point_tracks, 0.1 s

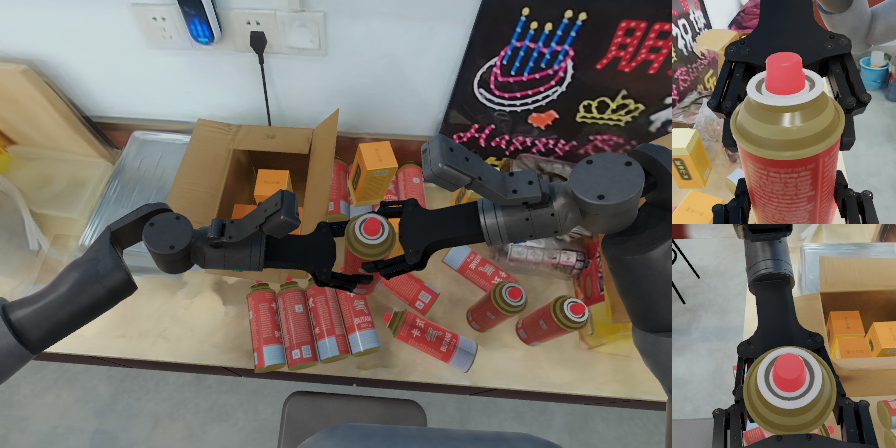R 48 23 493, -86 19 46, 6 -88 47, 63. L 38 46 538, 98 7 20, 3 88 -47, 63. Camera 837, 0 -47 -88
0: (466.2, 223.8, 0.437)
1: (372.0, 271.1, 0.474)
2: (372.8, 213.6, 0.513)
10: (278.2, 251.0, 0.514)
11: (364.6, 283.5, 0.518)
12: (360.9, 230.0, 0.557)

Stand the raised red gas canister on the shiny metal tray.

0: (466.2, 223.6, 0.438)
1: (372.3, 258.1, 0.482)
2: (372.6, 225.1, 0.504)
10: (278.2, 251.0, 0.514)
11: (363.6, 269.7, 0.528)
12: (361.8, 242.4, 0.548)
